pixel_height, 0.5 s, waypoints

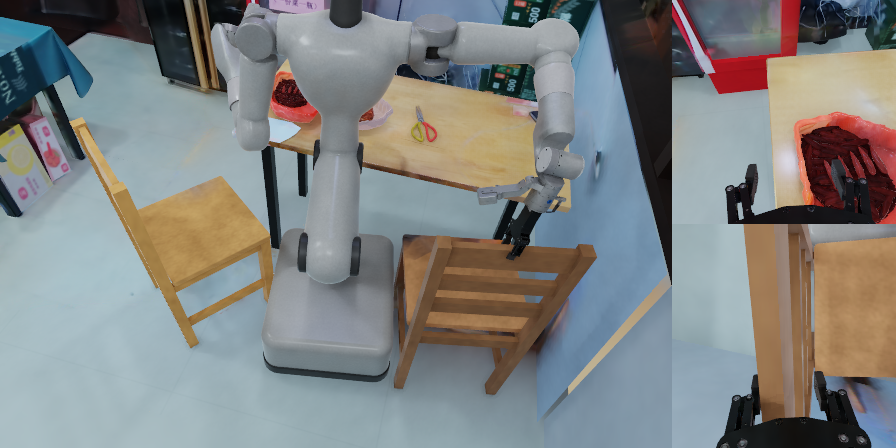R 476 936 787, -20 97 -16, 5 17 98, 49. L -246 900 1659, 28 60 75, 94 -3 -34, 71. Camera 1073, 2 74 67, 100 -3 0

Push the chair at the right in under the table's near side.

R509247133502500500496
